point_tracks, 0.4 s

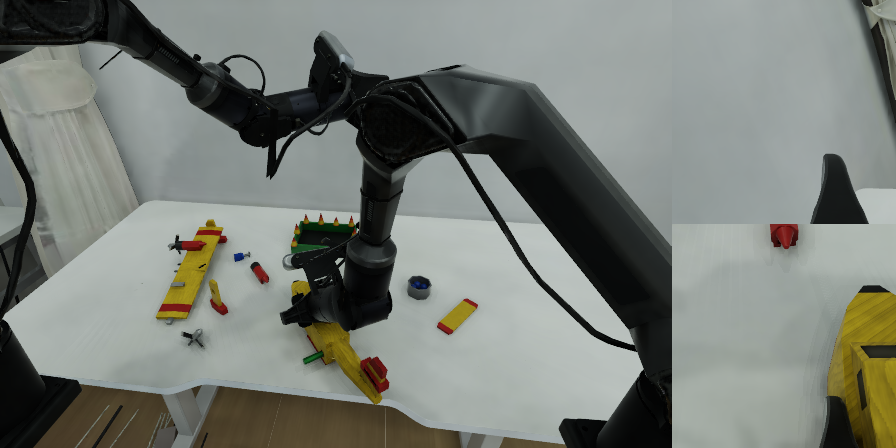R -48 146 651, -37 20 91, 88 -24 41, 44. L 84 -215 564, 92 -29 27, 39 76 -52, 40. Camera 511, 0 -85 -52
0: (333.5, 302.8, 0.543)
1: (294.1, 308.7, 0.638)
2: (325.4, 297.1, 0.665)
10: (318.5, 105.1, 0.532)
11: (397.1, 101.1, 0.548)
12: (379.6, 80.0, 0.579)

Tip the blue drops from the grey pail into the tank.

0: (333.1, 302.3, 0.543)
1: (291.3, 310.1, 0.636)
2: (327.9, 296.4, 0.667)
10: (318.6, 105.0, 0.532)
11: (397.3, 101.0, 0.548)
12: (379.7, 79.8, 0.579)
